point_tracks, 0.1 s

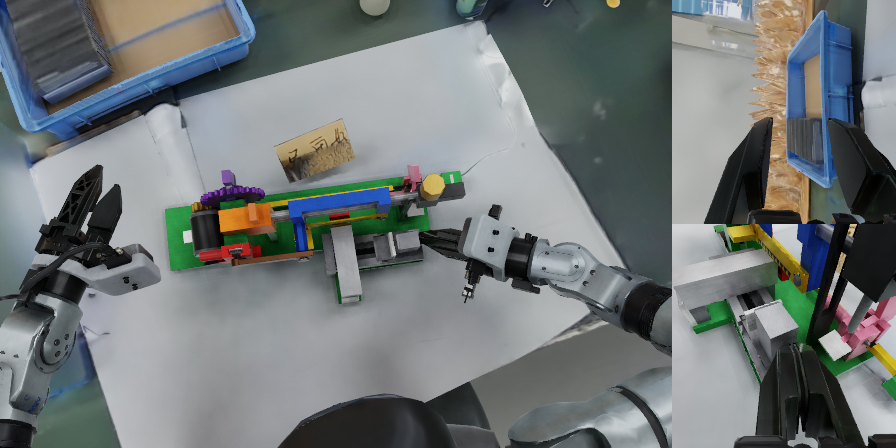R 116 18 780, -87 -20 46, 31 -94 17, 0. L -245 -41 656, 24 -88 42, 11 45 89, 36. Camera 824, 0 -18 -98
0: (523.1, 259.7, 0.725)
1: (425.3, 245.9, 0.778)
2: (429.8, 231.0, 0.781)
10: (57.1, 289.0, 0.606)
11: (116.5, 197.8, 0.681)
12: (93.4, 171.1, 0.631)

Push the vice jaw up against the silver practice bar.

0: (517.7, 260.0, 0.725)
1: (420.0, 246.4, 0.777)
2: (424.3, 231.5, 0.780)
10: (57.1, 288.8, 0.606)
11: (116.6, 197.8, 0.681)
12: (93.5, 171.0, 0.631)
